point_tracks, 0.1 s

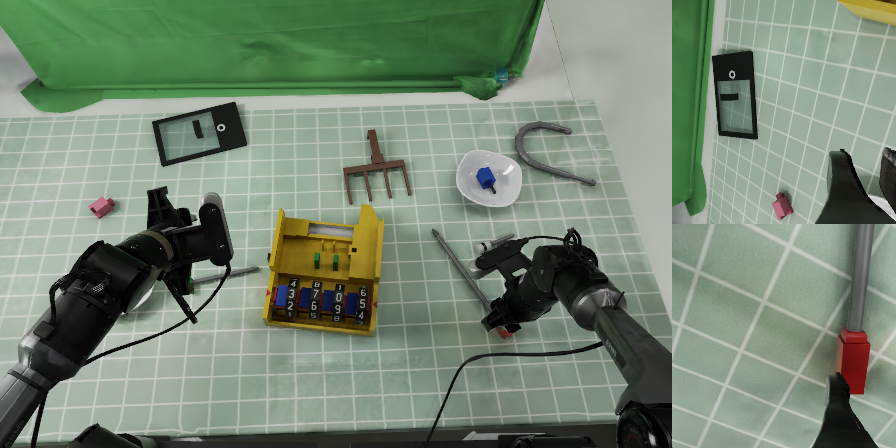R 288 153 818, 0 45 89, 87 -43 22, 37. L -209 8 712, 7 -22 97, 19 96 20, 23. Camera 860, 0 -44 -90
0: (535.0, 291.9, 0.711)
1: (495.2, 323.7, 0.812)
2: (522.4, 307.5, 0.824)
10: (156.0, 251.9, 0.595)
11: (195.4, 243.6, 0.716)
12: (188.0, 215.2, 0.707)

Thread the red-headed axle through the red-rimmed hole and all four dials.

0: (534.8, 292.4, 0.711)
1: (495.2, 324.2, 0.812)
2: (522.2, 308.2, 0.824)
10: (140.9, 251.4, 0.594)
11: (185.4, 239.9, 0.715)
12: (171.3, 213.9, 0.706)
